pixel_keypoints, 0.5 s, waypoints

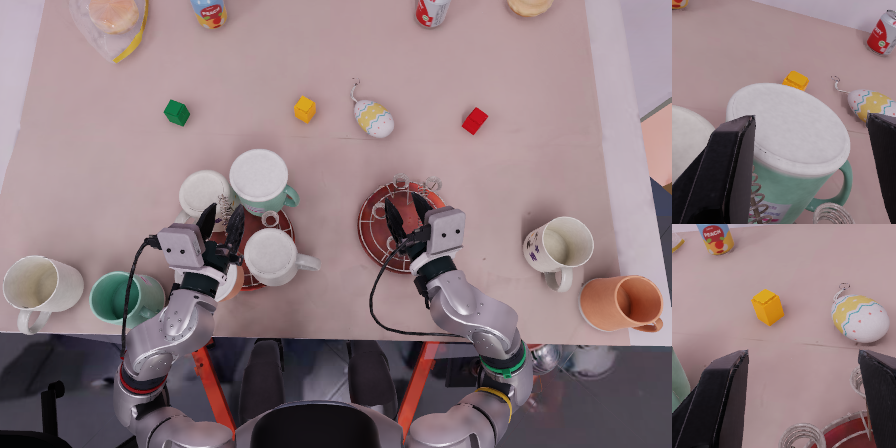R 100 -33 678, -34 -83 45, 93 -23 29, 41. L -163 -20 668, 19 -88 43, 94 5 -33, 41. Camera 853, 2 -26 -97

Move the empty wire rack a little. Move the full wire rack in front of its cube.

R606581526570476539603487551 L386616509409498531374518533
